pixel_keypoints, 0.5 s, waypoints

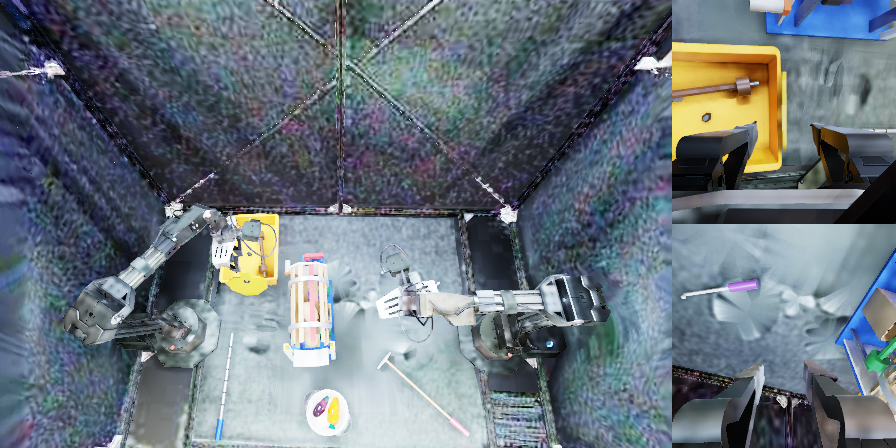R 161 197 1013, -10 12 99, -94 30 -13, 30. L -282 110 1128, 25 62 74, 4 76 -65, 47. Camera 1236, -1 -45 -89

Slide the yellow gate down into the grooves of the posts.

R573618500571607500550618500 L387524514404576509408544514
